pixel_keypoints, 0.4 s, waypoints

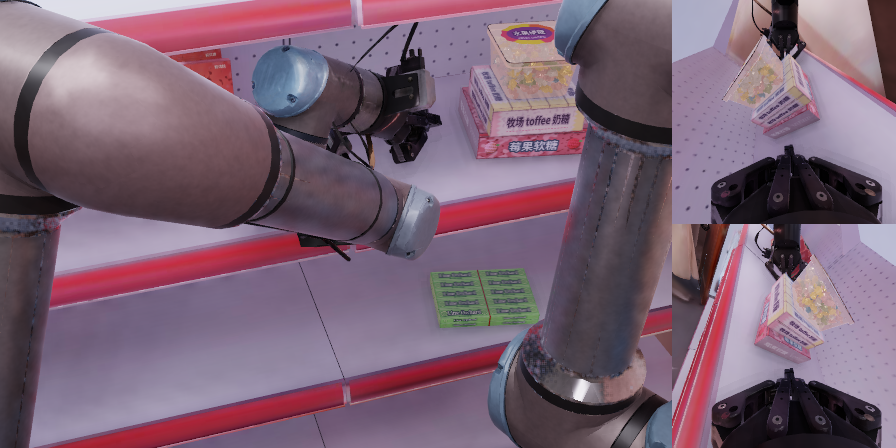R 378 -155 1190, -65 12 75, -6 -99 10, 0. L 124 -136 1172, 58 5 82, 7 99 -10, 0. Camera 661, 0 -78 -63

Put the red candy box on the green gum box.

R841305501758344501757327500 L567330504614364504613337504
